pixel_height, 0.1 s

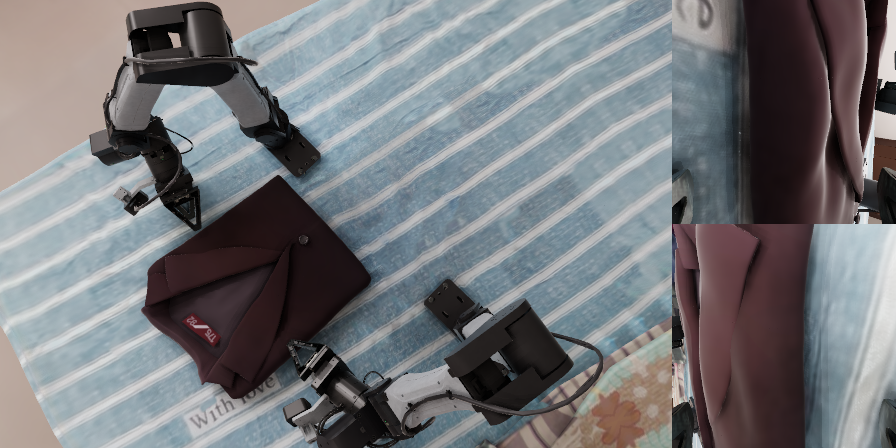R -274 1011 212, 34 51 -79, -36 84 40, 90. L -57 1007 -45, -69 51 50, -33 -85 41, 90. Camera 1245, 0 98 19, 100 0 0

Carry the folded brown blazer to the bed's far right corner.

R196217220503499499499 L309354220502500495499
